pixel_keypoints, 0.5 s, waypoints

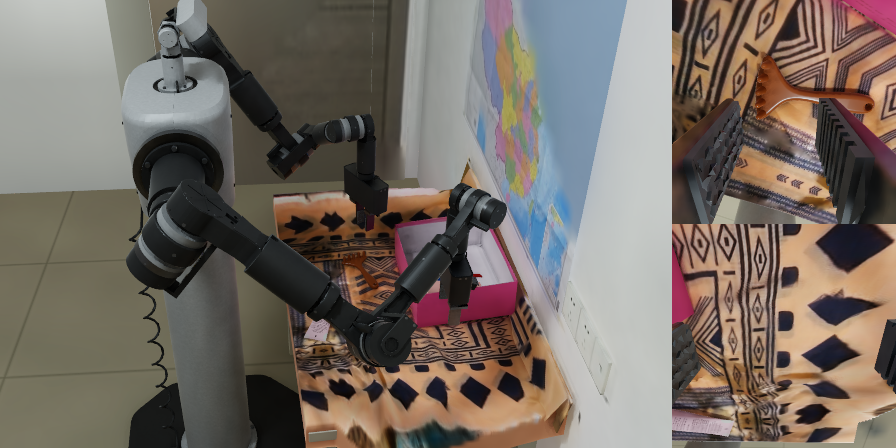R 246 180 1734, 0 82 57, 11 56 -82, 80. L 76 -5 2090, 0 83 56, 55 47 -69, 34. Camera 1310, 0 -83 -56

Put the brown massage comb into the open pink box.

R617558501607602500618646500 L518476525522539524513523525
